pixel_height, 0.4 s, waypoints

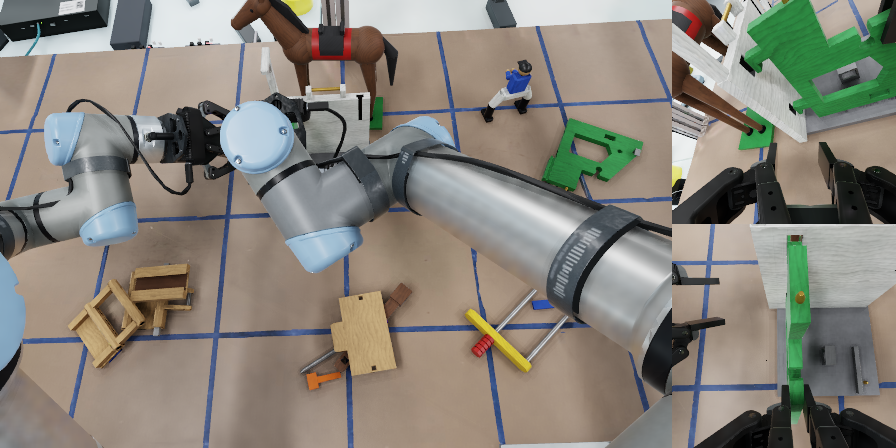R -107 659 374, -1 94 35, 100 0 3, 13. L -202 677 474, 70 60 38, 2 51 -86, 39. Camera 791, -5 91 40, 100 5 0

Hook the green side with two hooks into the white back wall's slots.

R295181129500500500487 L248141114500500500501
